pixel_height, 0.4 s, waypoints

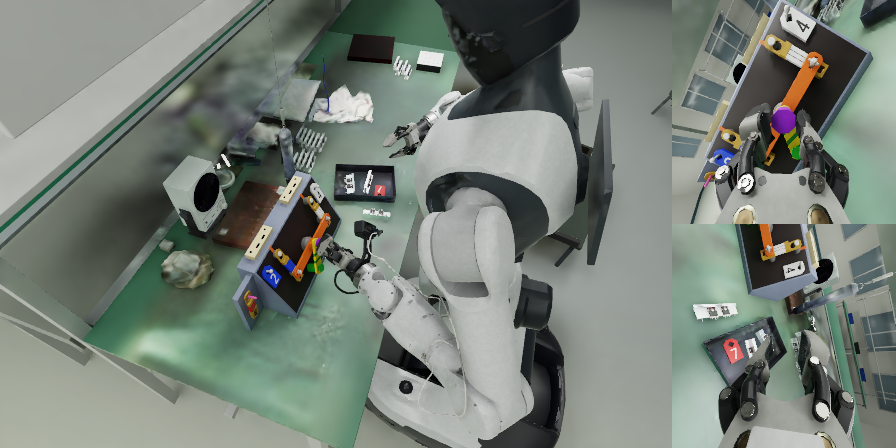R 169 794 922, -85 34 -41, -50 -77 39, 36. L -27 860 604, -63 16 76, 58 75 33, 32. Camera 995, 0 79 62, 100 0 0

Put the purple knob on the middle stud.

R389151201500500500501 L326244132500500500468
